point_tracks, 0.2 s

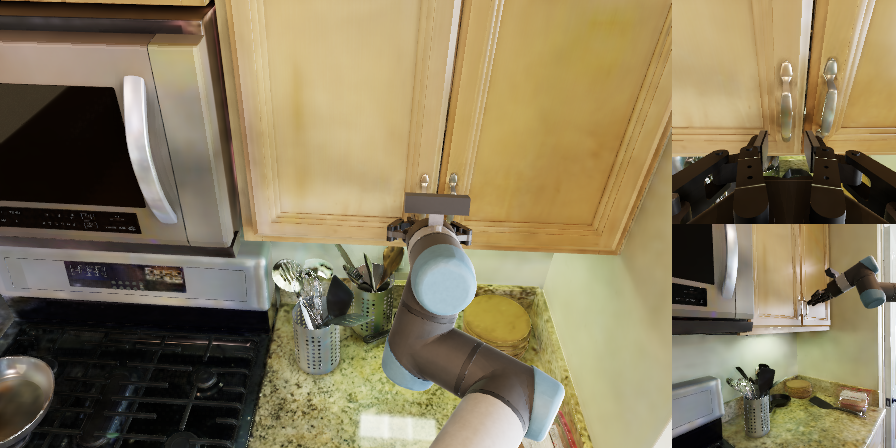R 153 -2 914, 8 -25 96, 100 5 -7, 34. Camera 1166, 0 -80 -60
0: (431.6, 242.9, 0.798)
1: (409.3, 222.2, 0.916)
2: (440.8, 223.7, 0.912)

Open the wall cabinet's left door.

0: (432.3, 242.7, 0.800)
1: (409.8, 221.4, 0.917)
2: (441.5, 222.9, 0.914)
